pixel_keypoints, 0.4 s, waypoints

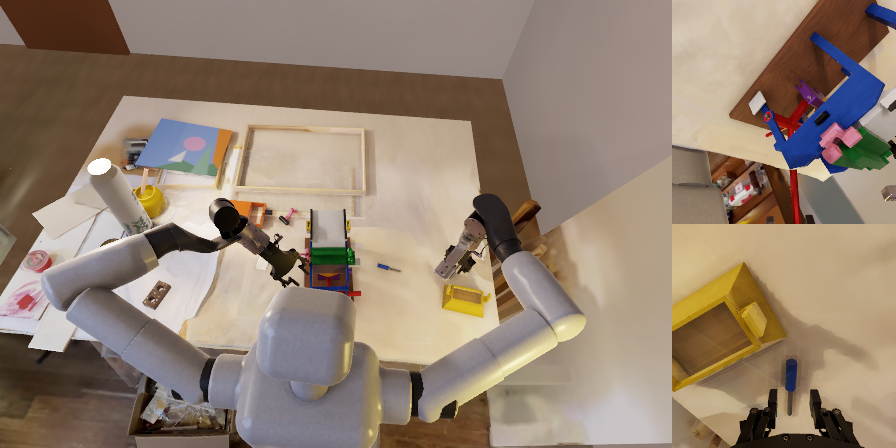R 369 129 1265, -4 57 82, -74 -57 36, 31. L -96 134 1057, 61 60 51, 65 -75 10, 31. Camera 1152, 3 -57 -82

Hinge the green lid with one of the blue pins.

R627541523621577522610565519
